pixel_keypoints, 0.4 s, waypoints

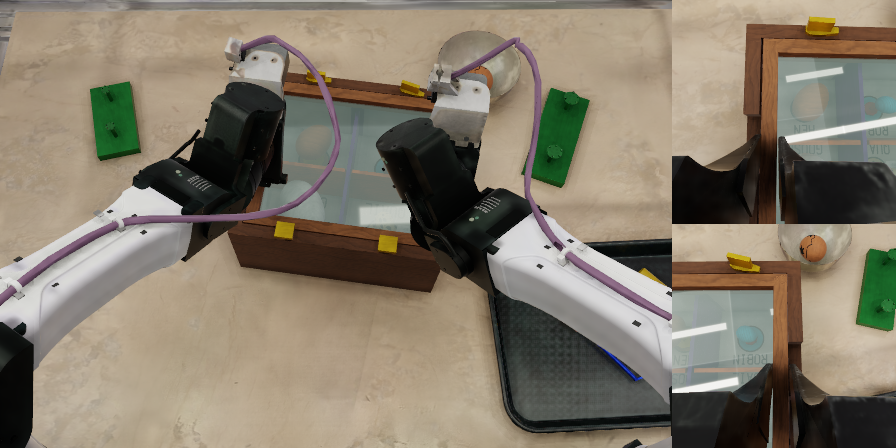R 121 -70 816, 13 -54 83, 99 13 -6, 16. L -89 -100 833, 12 -50 86, 99 14 -6, 15. Camera 855, 0 -40 -92

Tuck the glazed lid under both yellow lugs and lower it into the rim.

R598484500576407503618415502 L407445502450383500410375501
